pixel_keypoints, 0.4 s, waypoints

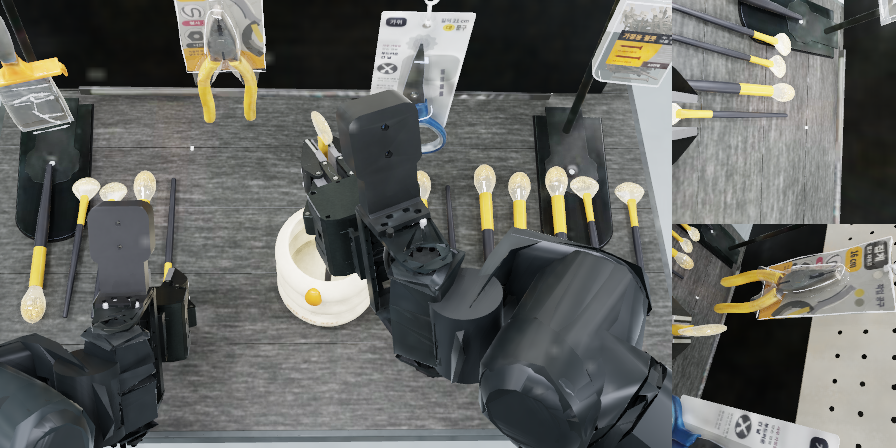R -10 -55 758, -35 -53 77, 93 -31 21, 7. L -176 61 887, -5 -29 96, 100 -3 4, 19. Camera 875, 3 -47 -88

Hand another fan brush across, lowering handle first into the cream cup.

R532559565472464564492454562 L311570553349510546307513546
